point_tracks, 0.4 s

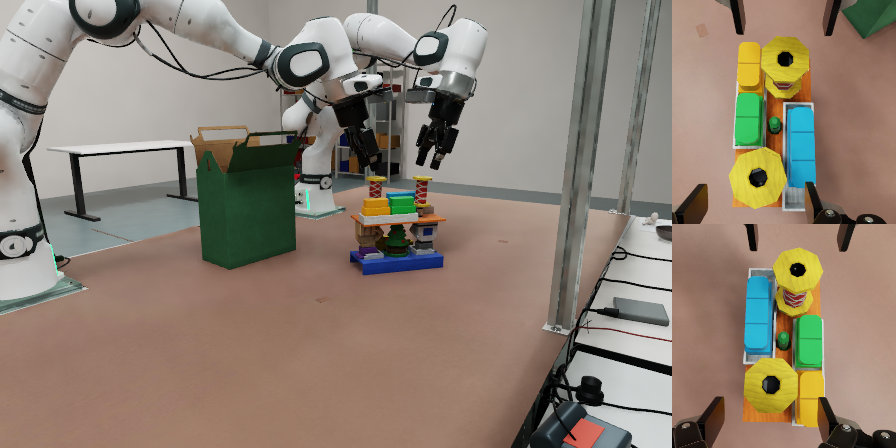R 83 -139 1160, 33 89 31, 27 23 -94, 74. L 227 -145 1179, -30 94 14, -28 -23 93, 75. Camera 397, 0 -97 -24
0: (354.0, 120.5, 1.123)
1: (363.4, 165.2, 1.204)
2: (376.3, 169.6, 1.116)
10: (442.9, 119.2, 1.162)
11: (418.2, 163.9, 1.223)
12: (435.9, 168.3, 1.135)

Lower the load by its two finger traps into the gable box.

0: (358.4, 129.6, 1.132)
1: (367.3, 173.3, 1.214)
2: (380.6, 178.3, 1.125)
10: (438.9, 128.1, 1.165)
11: (414.4, 172.2, 1.226)
12: (431.6, 177.2, 1.137)
